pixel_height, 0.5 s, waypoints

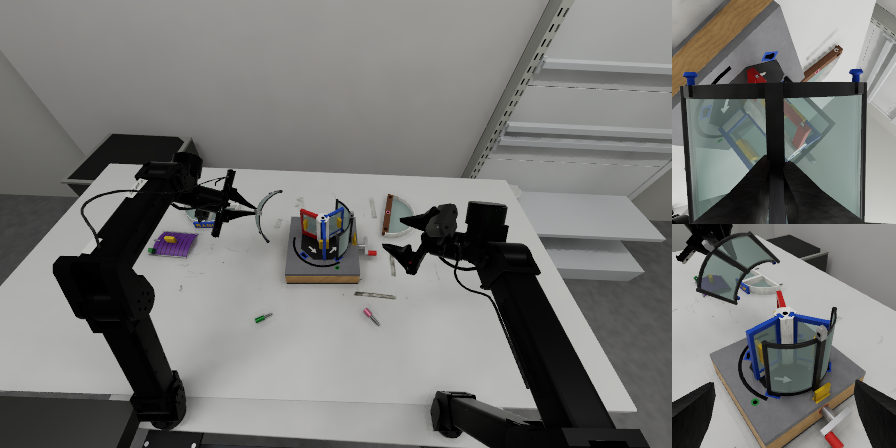R 152 484 380, -76 38 52, 57 1 82, 87. L -203 538 490, 80 55 22, 23 -63 74, 10. Camera 739, 3 77 64, 100 -3 0

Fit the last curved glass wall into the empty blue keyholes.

R396234255500500500501 L276216163437501468490
